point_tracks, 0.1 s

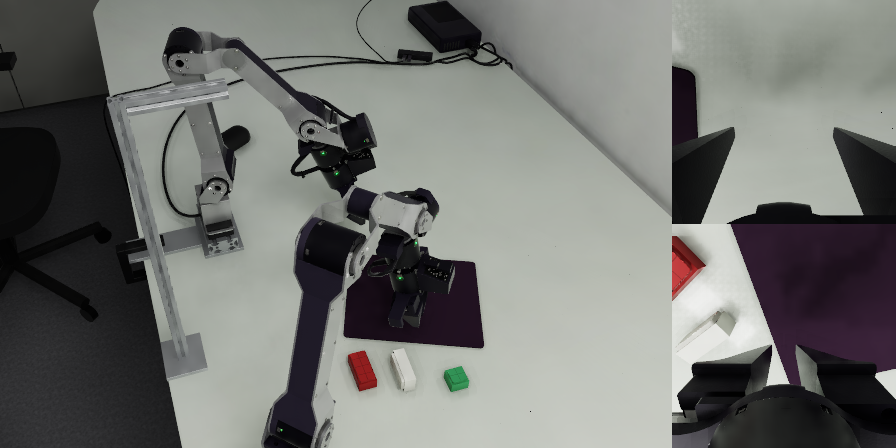R 140 161 1145, 23 74 63, 35 -67 66, 23. L 42 -36 1357, 36 62 70, -21 -67 71, 85. Camera 955, 0 -73 -68
0: (405.9, 268.3, 1.069)
1: (413.5, 326.3, 1.131)
2: (420.3, 307.3, 1.159)
10: (334.9, 166.9, 1.274)
11: (350.5, 190.3, 1.394)
12: (362.2, 223.8, 1.320)

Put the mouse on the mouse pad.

0: (409.1, 271.9, 1.055)
1: (416.5, 330.0, 1.117)
2: (423.5, 310.4, 1.146)
10: (324.7, 155.5, 1.286)
11: (336.1, 178.1, 1.410)
12: (350.8, 211.5, 1.339)
